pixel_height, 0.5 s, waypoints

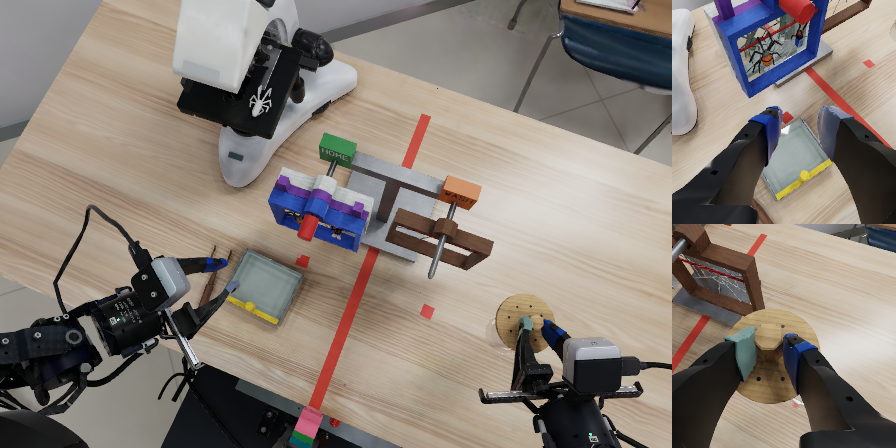R 232 592 40, -4 51 86, 100 2 4, 17. L -130 611 103, 77 43 48, 53 0 -85, 24. Camera 820, 0 96 26, 100 0 0

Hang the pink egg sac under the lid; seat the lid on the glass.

R561328207500500499483 L229274210500500500501
